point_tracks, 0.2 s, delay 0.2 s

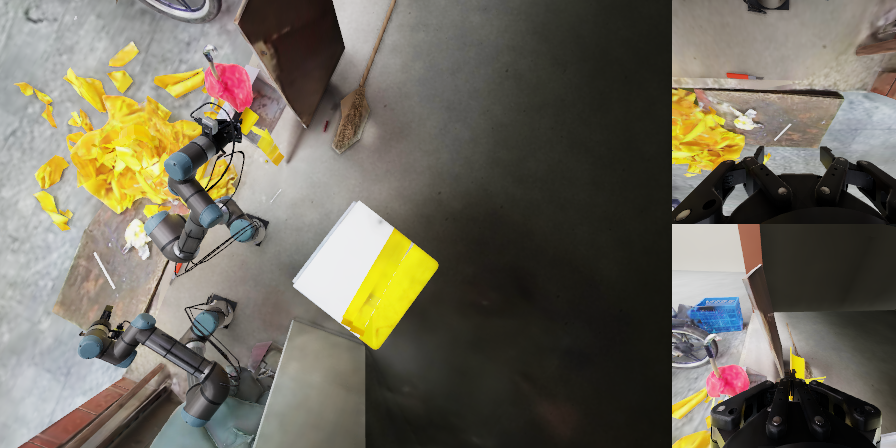R -345 -363 1169, 41 -65 65, 87 49 -6, 3. L -1034 422 1480, -44 -10 89, -33 94 -5, 88. Camera 2109, 0 -4 -100
0: (217.1, 137.9, 1.091)
1: (235.9, 120.2, 1.170)
2: (241.5, 123.3, 1.168)
10: (100.6, 328.3, 1.373)
11: (101.6, 329.4, 1.477)
12: (110.5, 306.6, 1.483)

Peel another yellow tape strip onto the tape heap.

0: (185.7, 130.5, 1.146)
1: (197.5, 115.0, 1.233)
2: (202.7, 115.8, 1.233)
10: (100.6, 328.3, 1.373)
11: (101.6, 329.5, 1.477)
12: (110.4, 306.5, 1.483)
